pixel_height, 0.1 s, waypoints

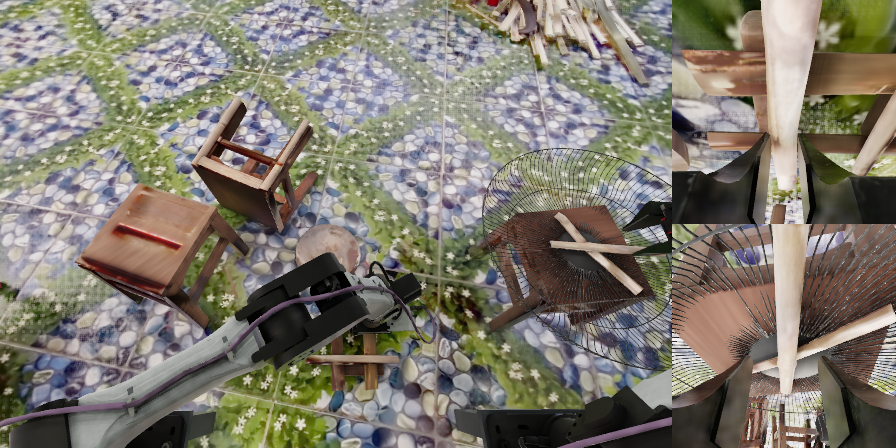R 623 569 270, 1 100 1, -9 1 -100, 53. L 48 820 150, -1 100 -1, 1 -1 -100, 22. Camera 875, 0 88 47, 100 0 0

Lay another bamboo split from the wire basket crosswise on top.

R629247278500499500501 L354323051501499500478
